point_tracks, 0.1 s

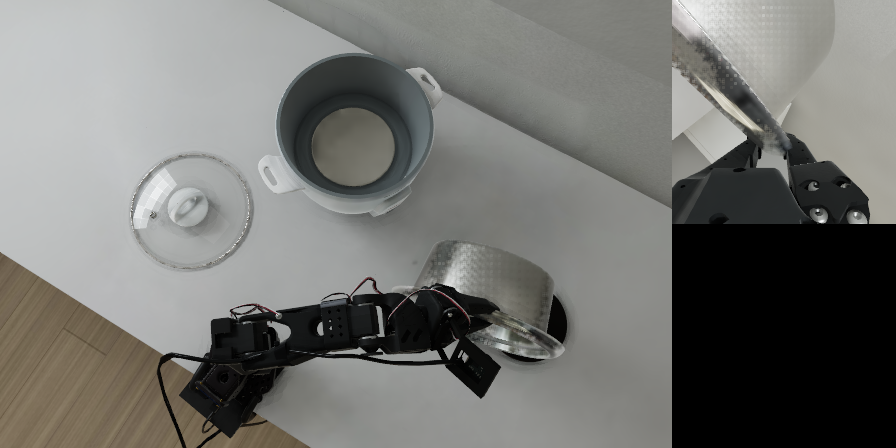R 177 98 650, 92 0 38, 22 -82 -53, 10. Camera 891, 0 -24 -97
0: (398.0, 315.8, 0.604)
1: (485.7, 319.1, 0.658)
2: (495.2, 299.9, 0.642)

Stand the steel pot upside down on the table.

0: (397.3, 317.8, 0.605)
1: (486.1, 318.4, 0.657)
2: (492.8, 305.8, 0.646)
